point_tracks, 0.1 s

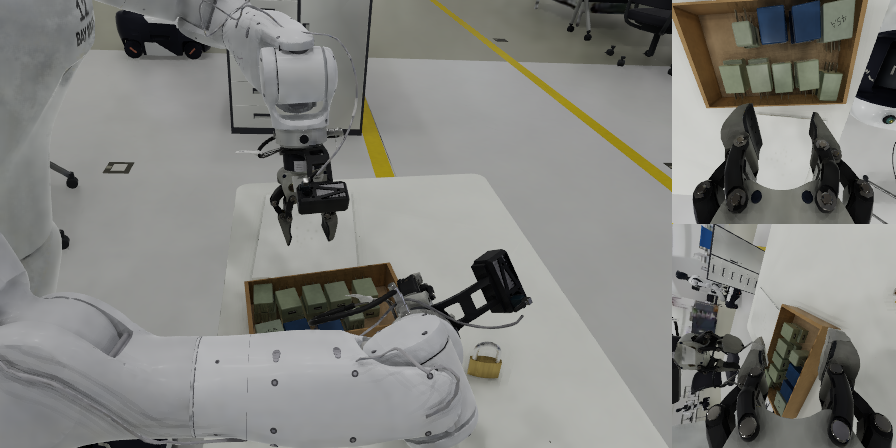R 117 103 709, 17 -16 97, 43 90 8, 59. L -44 21 818, 5 94 33, -98 11 -17, 60. Camera 612, 0 -83 -55
0: (422.0, 333.4, 0.592)
1: (410.9, 274.3, 0.706)
2: (435.4, 326.9, 0.712)
10: (302.7, 161.7, 0.779)
11: (282.4, 240.5, 0.811)
12: (333.1, 234.6, 0.825)

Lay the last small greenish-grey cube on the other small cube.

done
